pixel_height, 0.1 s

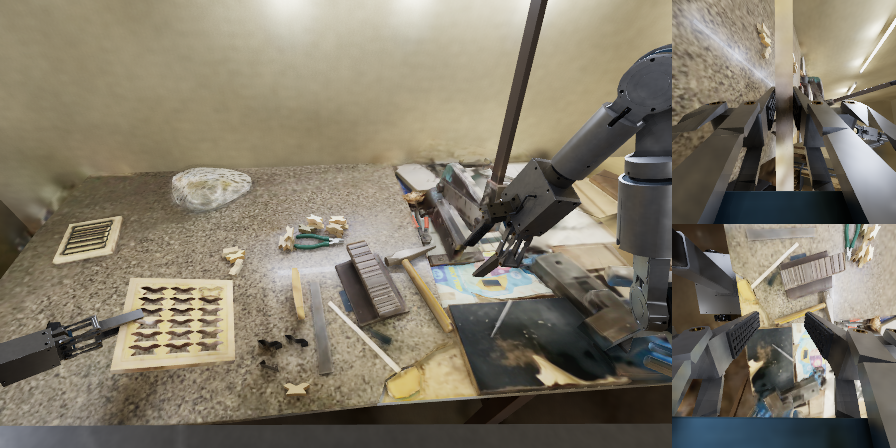R 265 479 387, -19 97 14, -1 -14 99, 59. L -445 644 349, 71 34 62, 38 -92 8, 18. Base. Camera 806, 0 71 71, 100 0 0

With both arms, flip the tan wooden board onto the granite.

R475258327500500500501 L121321168498495502482 B500500500
